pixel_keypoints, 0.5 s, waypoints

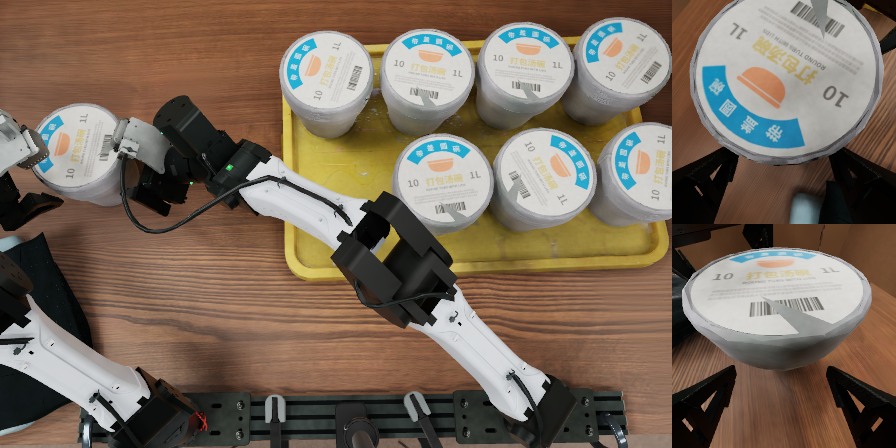R -304 -87 884, -83 -1 55, 22 -93 31, 93. L -440 -68 855, 46 -7 89, 53 82 -21, 93. Camera 897, -1 -30 -95

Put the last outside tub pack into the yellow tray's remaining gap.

R337420490271480488296376491 L146423506241471501207378505
